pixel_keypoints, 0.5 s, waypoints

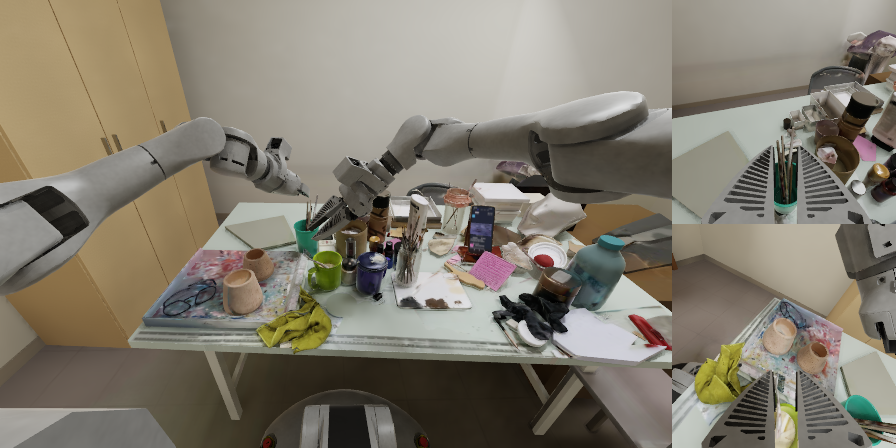R -53 19 705, -71 63 30, -35 -69 63, 28. L -106 -97 844, 28 13 95, 94 15 -30, 29. Base. Camera 594, -1 -86 -50

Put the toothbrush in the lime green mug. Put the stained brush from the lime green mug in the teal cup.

R519436462488496461481473470 L443412449471433454454430458 B500500500
